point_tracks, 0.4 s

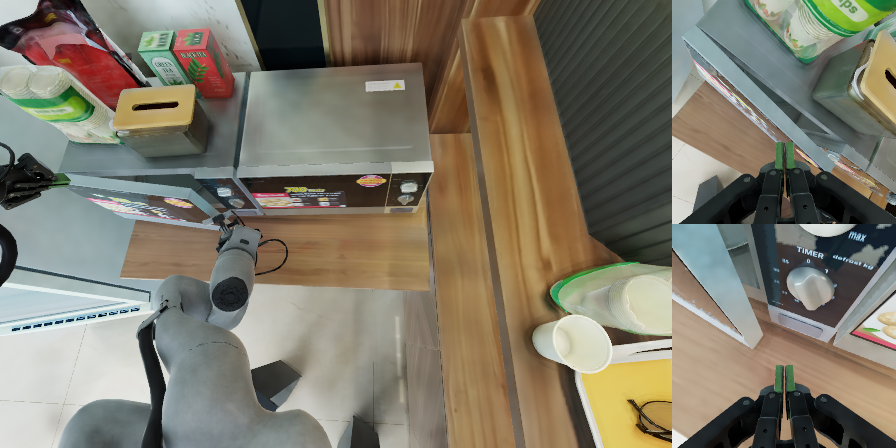R -282 27 917, -22 -33 92, 91 -41 7, 1. L -578 -92 643, 18 -19 96, 71 -65 -26, 0. Camera 956, -8 -33 -94
0: (238.6, 249.5, 0.807)
1: (238.1, 234.7, 0.916)
2: (244.6, 231.8, 0.918)
10: (-14.0, 184.1, 0.527)
11: (61.6, 176.8, 0.640)
12: (57.0, 183.4, 0.646)

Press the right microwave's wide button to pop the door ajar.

0: (245.3, 249.2, 0.793)
1: (245.1, 234.3, 0.903)
2: (251.8, 231.5, 0.904)
10: (-14.0, 184.2, 0.527)
11: (61.5, 176.9, 0.640)
12: (56.9, 183.5, 0.646)
